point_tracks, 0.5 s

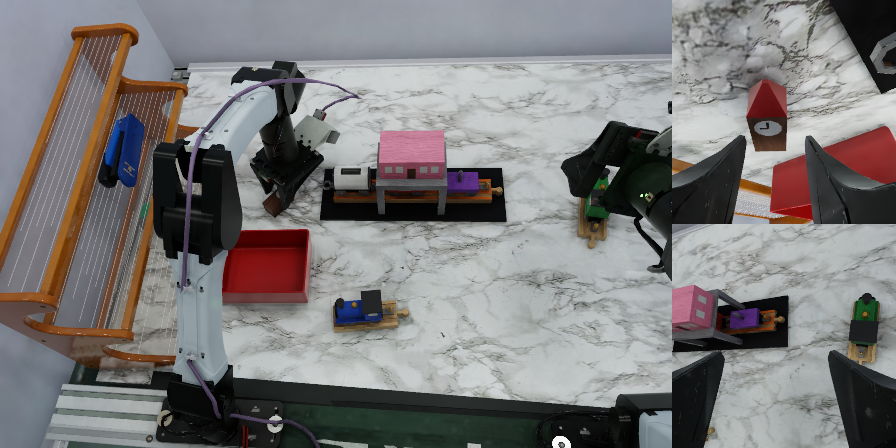R 354 -72 728, -8 -58 81, 97 16 20, 85. L -109 -56 1008, 10 52 85, 72 54 -43, 46. Camera 865, -12 -50 -86
0: (644.8, 222.1, 0.630)
1: (562.7, 164.3, 0.717)
2: (629.9, 178.0, 0.738)
10: (264.5, 153.9, 0.906)
11: (290.3, 203.8, 0.994)
12: (266.5, 185.4, 1.022)

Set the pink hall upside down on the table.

0: (644.9, 222.0, 0.630)
1: (562.7, 164.2, 0.717)
2: (629.9, 177.9, 0.738)
10: (272.7, 116.9, 0.829)
11: (318.2, 171.6, 0.904)
12: (294.4, 143.1, 0.952)
